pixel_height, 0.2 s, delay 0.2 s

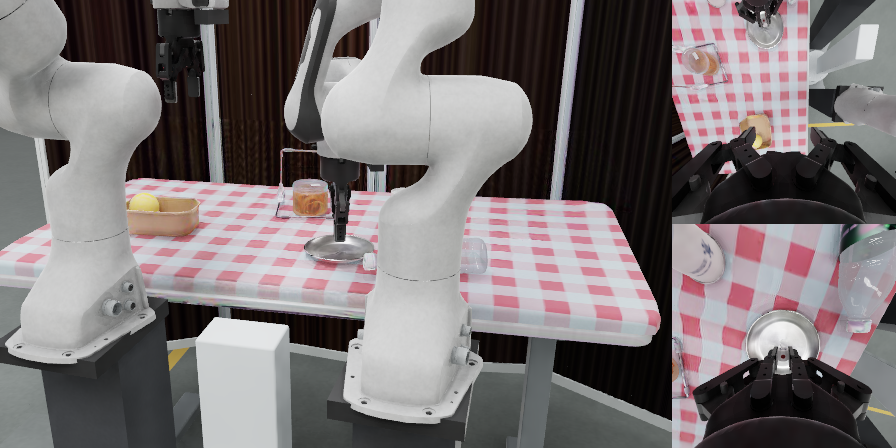R 8 467 1264, 0 100 0, 9 0 -100, 16. L -285 208 1283, -1 100 -4, -26 -4 -97, 85. Camera 518, 0 34 94, 100 0 0

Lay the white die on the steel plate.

R339238034499500500484
